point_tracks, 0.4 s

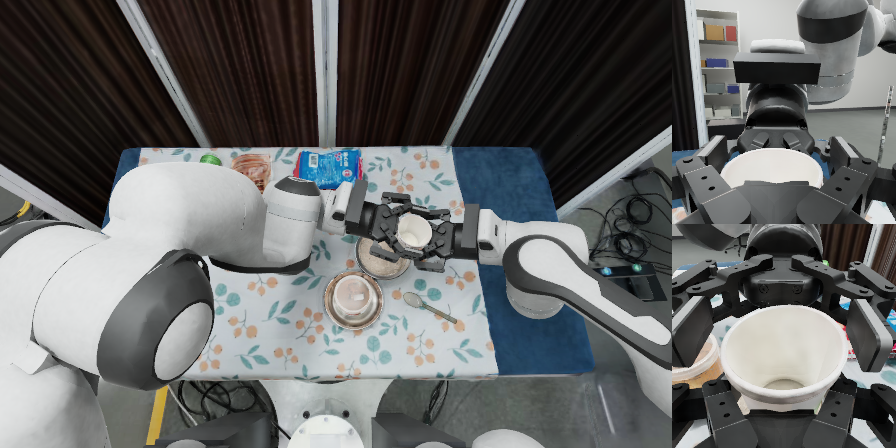R 151 31 817, -89 -3 45, 22 -90 38, 59. L 177 18 762, 97 23 -8, -24 89 -38, 85. Camera 882, 2 -39 -92
0: (462.1, 241.1, 0.763)
1: (402.1, 255.2, 0.802)
2: (407.5, 222.1, 0.832)
10: (365.5, 219.7, 0.772)
11: (418.8, 256.6, 0.742)
12: (426.6, 210.5, 0.782)

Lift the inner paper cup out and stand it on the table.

0: (462.0, 241.1, 0.763)
1: (402.0, 255.1, 0.802)
2: (407.4, 222.1, 0.831)
10: (365.4, 219.8, 0.771)
11: (419.7, 251.8, 0.746)
12: (425.8, 215.2, 0.778)
